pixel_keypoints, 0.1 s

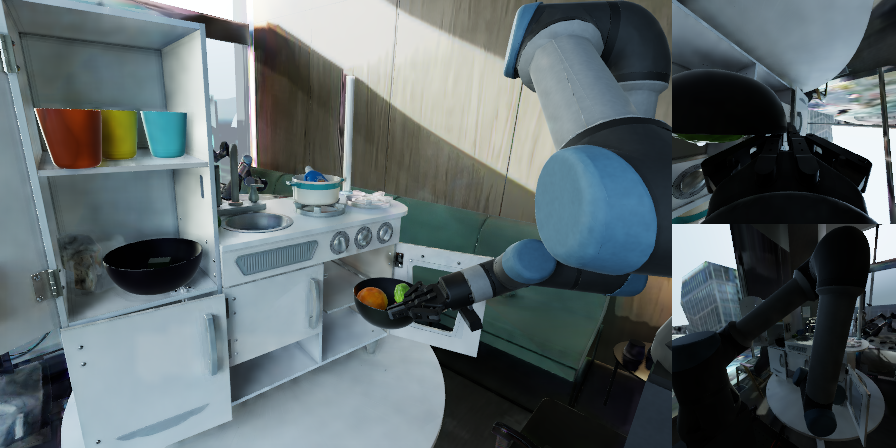R 132 187 776, -94 34 7, 6 36 -93, 6. Camera 692, 3 -96 -29

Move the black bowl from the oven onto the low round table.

R619626482565655459568663466
